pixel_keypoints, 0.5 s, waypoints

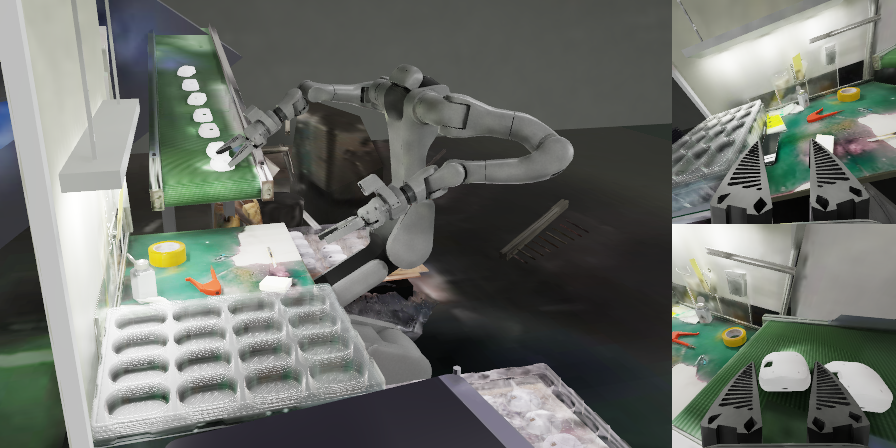R -400 -238 2253, -76 64 -14, -52 -45 73, 103. L -25 36 1689, -87 46 -17, -23 -6 97, 84. Camera 1064, 0 -94 -34

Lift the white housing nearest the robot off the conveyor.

R416371500396411502384394498 L529490500487518498495522502
